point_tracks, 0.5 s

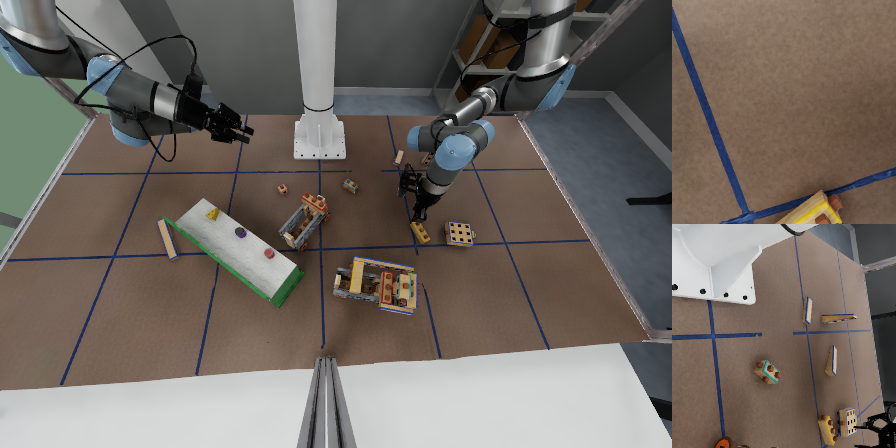R -274 -275 636, 80 18 58, 60 -26 -75, 42. L 294 -36 759, 3 45 89, 27 -86 43, 46. Camera 809, 5 -42 -91
0: (202.5, 117.0, 0.567)
1: (245.1, 141.1, 0.660)
2: (250.7, 129.4, 0.613)
10: (427.2, 195.6, 0.651)
11: (416.3, 206.8, 0.773)
12: (414.4, 221.9, 0.744)

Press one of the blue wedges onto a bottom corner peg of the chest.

10: (438.8, 198.8, 0.660)
11: (425.5, 209.1, 0.782)
12: (424.5, 224.4, 0.753)
